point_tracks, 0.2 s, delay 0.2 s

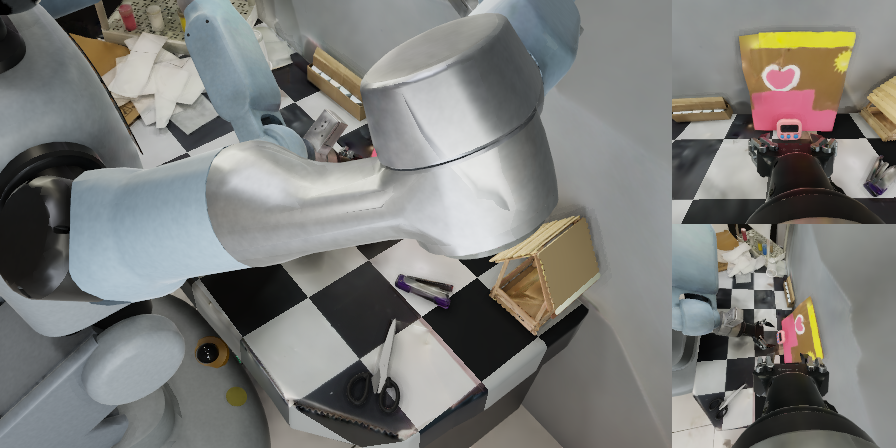R 166 -152 944, -8 24 97, 85 -49 19, 60. L 92 -78 1182, 62 7 79, 58 64 -51, 95. Camera 930, 1 -63 -78
0: (475.0, 81.0, 0.828)
1: (428.3, 131.6, 0.936)
2: (473.7, 106.3, 0.952)
10: (346.6, 172.4, 1.088)
11: (406.7, 200.6, 1.153)
12: (367.5, 162.0, 1.211)

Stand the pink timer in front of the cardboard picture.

0: (475.3, 81.0, 0.828)
1: (428.6, 131.5, 0.936)
2: (473.8, 106.3, 0.951)
10: (321.5, 153.8, 1.047)
11: (386.0, 188.1, 1.105)
12: (351.1, 146.7, 1.167)
